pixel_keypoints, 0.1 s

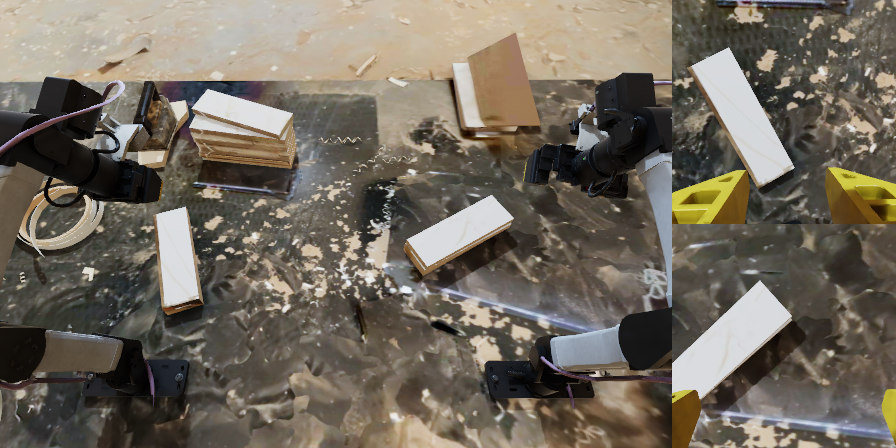R 410 -76 729, 4 15 99, 98 20 -7, 94. L -338 -55 704, 20 20 96, 98 5 -21, 40. Camera 859, -1 -52 -85

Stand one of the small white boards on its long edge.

R750410530684431527746457520 L275428505342466496315466500
